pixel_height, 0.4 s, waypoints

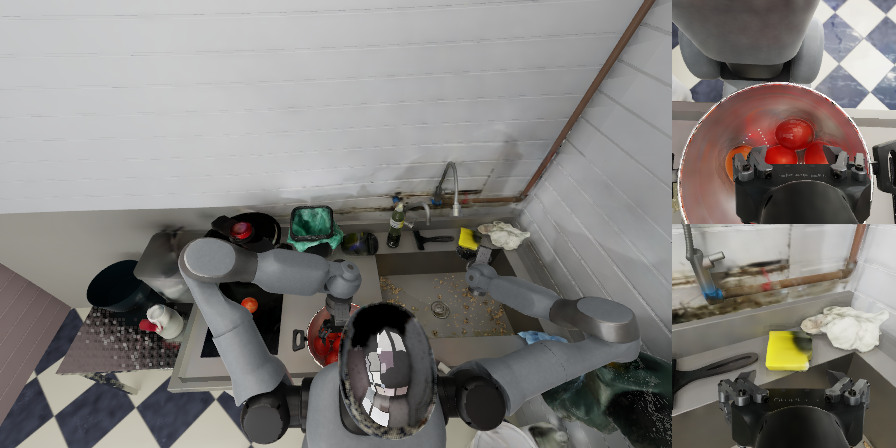R 559 1029 740, 31 53 79, 93 0 -37, 93. L -25 982 327, -6 96 -28, -99 -8 -6, 76. Camera 1114, -2 75 66, 100 3 0

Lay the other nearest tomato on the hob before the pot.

R472249084500500500501 L335359059500502507501
